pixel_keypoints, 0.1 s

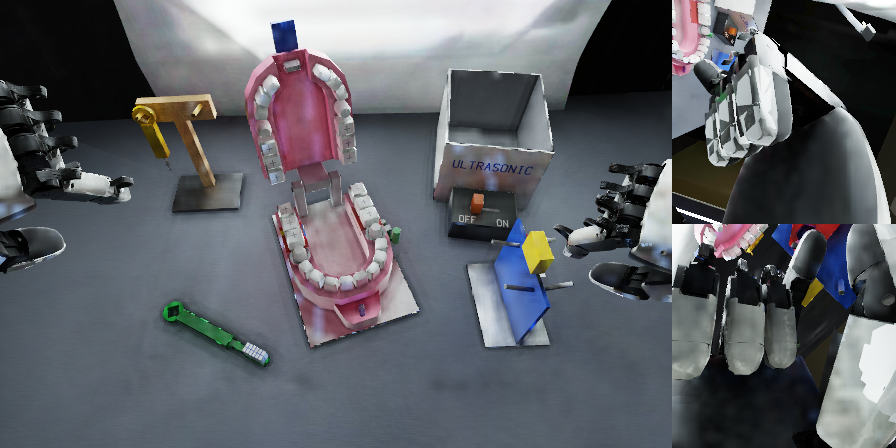R 269 42 448, -51 56 65, 76 65 5, 19, tips 39 94 68, 40 51 74, 25 72 4, 39 72 -9, 54 69 -26. L -222 -9 365, 43 53 73, 84 -52 -12, 54, tips 28 -109 72, 31 -32 74, 17 -69 6, 32 -69 -7, 46 -70 -20. Camera 485, -5 -59 -81

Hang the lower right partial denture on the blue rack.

R880424455753515463785557462t500500500 L114338499282449499213520501t500501500i500499500
